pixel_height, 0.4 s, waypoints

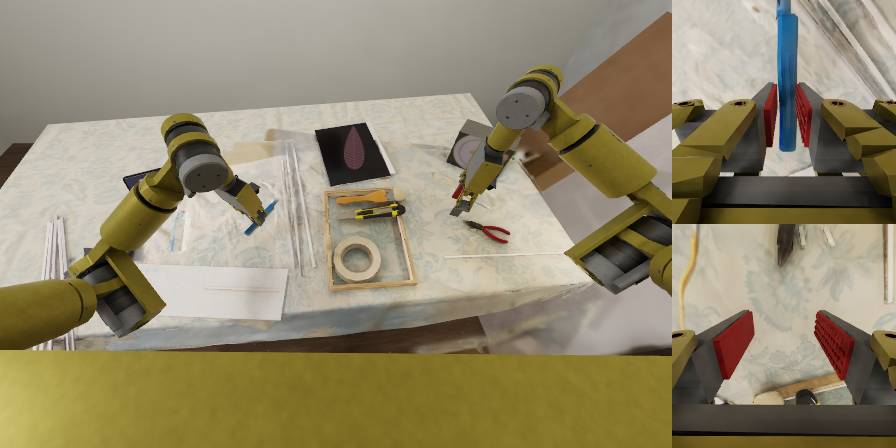R 332 607 464, -4 100 4, -31 3 -95, 53. L -220 609 418, 4 98 21, 86 8 -51, 15. Base. Head 0 55. Camera 684, -1 84 55, 100 1 0

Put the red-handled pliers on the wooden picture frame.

R488213076495518497501 L301218073501550501485 B500500499
